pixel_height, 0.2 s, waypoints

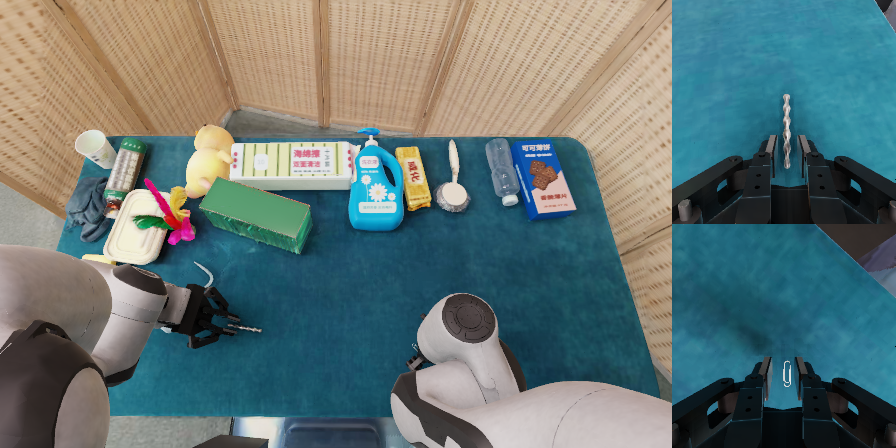R 194 829 56, 5 100 -7, -78 0 -63, 22. L -240 848 116, 61 78 -12, -18 -1 -98, 19. Camera 871, 0 92 39, 100 0 0

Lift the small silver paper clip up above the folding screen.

R425353030500500500496 L230324023501499501501
